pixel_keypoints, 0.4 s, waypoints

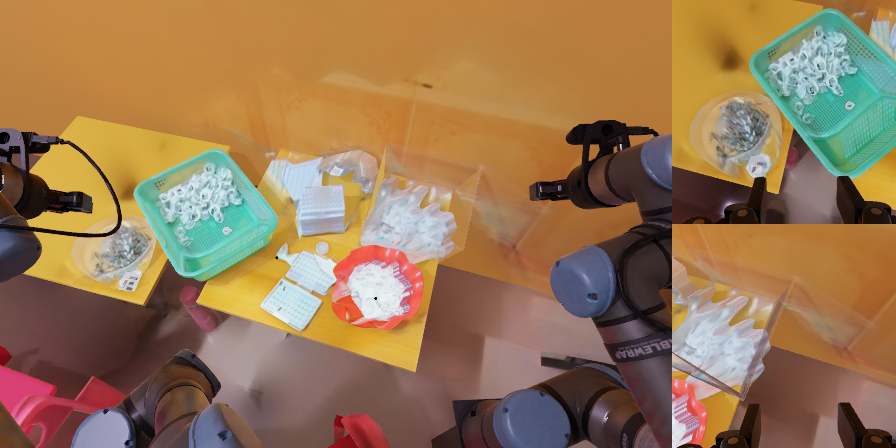R 410 -56 789, 1 4 100, 100 -2 -1, 55. L -490 -31 772, 0 11 99, 100 0 0, 50. Camera 1046, 0 -55 -84

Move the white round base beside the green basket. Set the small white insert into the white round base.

R751444500695457500731456500 L243428686293465649267454660
